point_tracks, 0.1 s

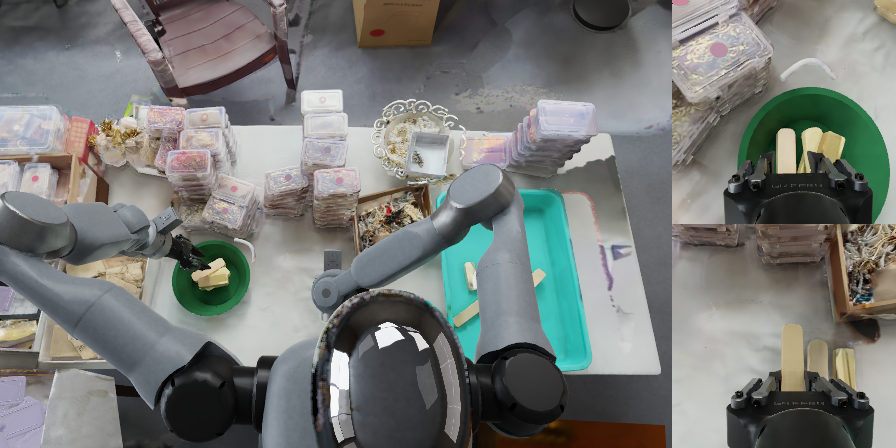R -11 161 1289, -2 7 100, 100 1 2, 27. L -348 99 1297, 35 30 89, 52 72 -45, 40. Camera 1329, 1 -35 -94
0: (332.2, 287.3, 1.170)
1: (322.9, 284.5, 1.289)
2: (340.7, 284.7, 1.290)
10: (176.7, 249.7, 1.191)
11: (210.0, 269.9, 1.284)
12: (200.9, 252.7, 1.311)

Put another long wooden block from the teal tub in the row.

0: (333.0, 289.5, 1.188)
1: (328.8, 286.2, 1.308)
2: (336.2, 286.3, 1.308)
10: (182.2, 249.2, 1.210)
11: (212.0, 271.2, 1.304)
12: (203.1, 254.2, 1.331)
